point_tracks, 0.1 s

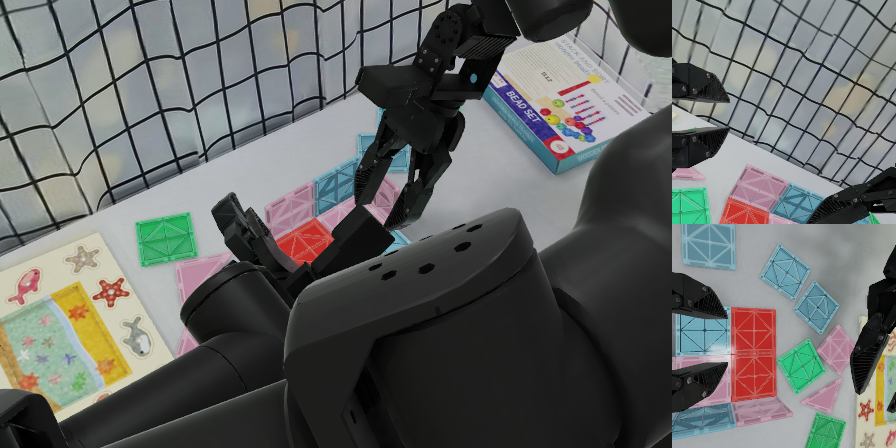R 48 -19 1029, -38 78 49, -61 -61 50, 48. L -111 -13 941, -34 -53 78, 57 54 62, 28. Camera 872, 0 -64 -77
0: (417.1, 126.4, 0.969)
1: (393.1, 225.6, 1.011)
2: (358.1, 192.2, 1.046)
10: (267.2, 274.0, 0.848)
11: (251.0, 224.2, 0.956)
12: (223.3, 200.7, 0.927)

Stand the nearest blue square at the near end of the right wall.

0: (433.8, 146.8, 0.952)
1: (421.3, 257.2, 0.986)
2: (363.4, 202.4, 1.040)
10: (268.6, 273.7, 0.848)
11: (253.3, 224.2, 0.957)
12: (224.6, 199.9, 0.927)
